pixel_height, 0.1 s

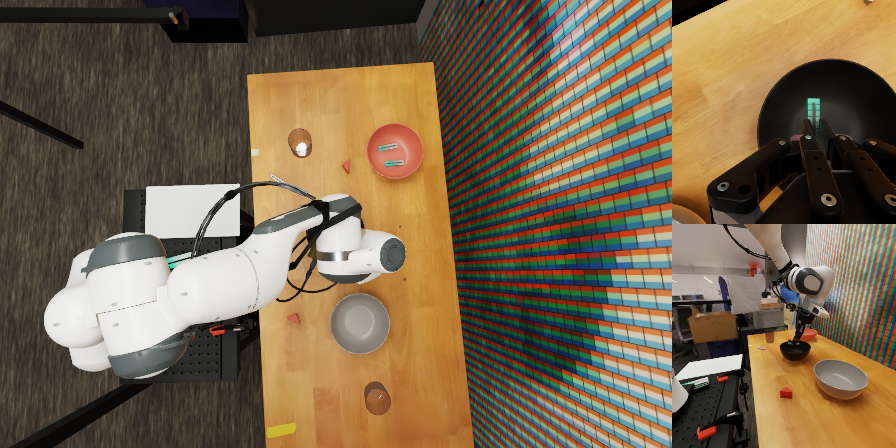R -7 1142 83, -37 91 16, 41 0 91, 12. Camera 1246, 1 99 11, 100 -1 0

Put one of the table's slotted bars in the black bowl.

R334238087500500500488
